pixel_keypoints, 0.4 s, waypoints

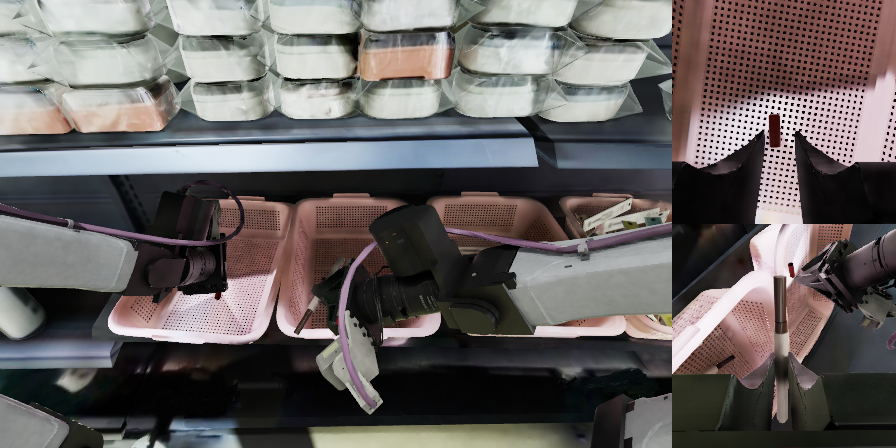R -23 106 504, -81 31 49, -54 -71 -45, 10. L -226 107 641, -3 8 100, 100 -6 3, 26. Camera 532, -1 -76 -65

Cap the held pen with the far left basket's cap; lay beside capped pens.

R556577500488612495481599504 L357599506394587506366591503
